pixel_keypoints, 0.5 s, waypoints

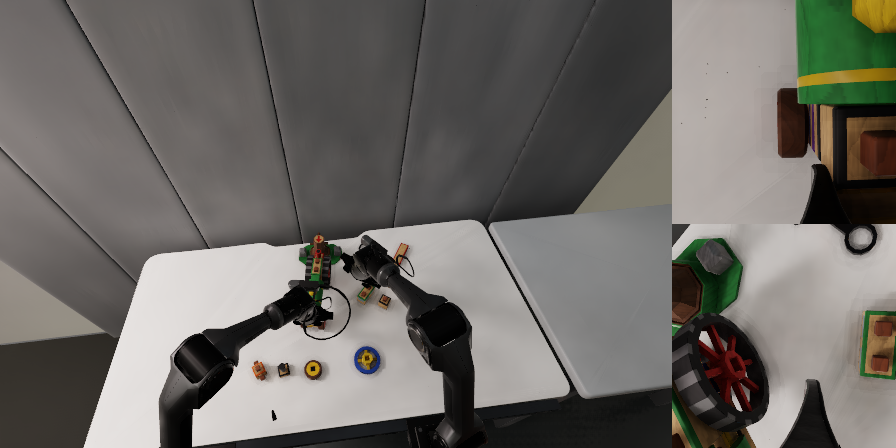R 71 158 1003, -3 32 95, 77 61 -18, 44. L -76 282 963, 5 43 90, 100 5 -7, 31. Camera 1007, -3 -65 -76

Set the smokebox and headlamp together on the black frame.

R527564500514565501532586499 L469630502478642503471641500
